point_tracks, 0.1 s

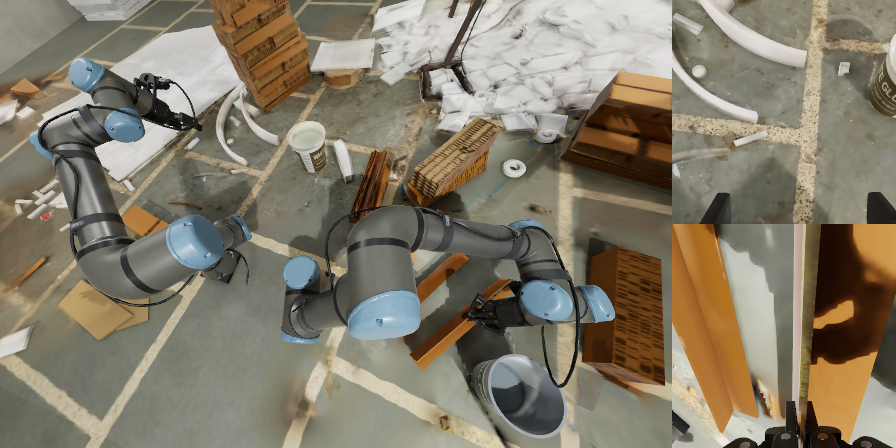R 416 294 752, -46 41 79, 57 82 -9, 5. L -527 -351 864, 24 0 97, 96 17 -23, 87. Camera 959, -12 -47 -88
0: (506.0, 312.6, 0.657)
1: (464.7, 313.4, 0.753)
2: (469.5, 320.1, 0.751)
10: (159.8, 112.8, 0.747)
11: (203.6, 128.9, 0.851)
12: (179.5, 126.6, 0.876)

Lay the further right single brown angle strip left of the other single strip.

0: (503.8, 310.9, 0.657)
1: (463.3, 312.6, 0.752)
2: (467.2, 318.0, 0.751)
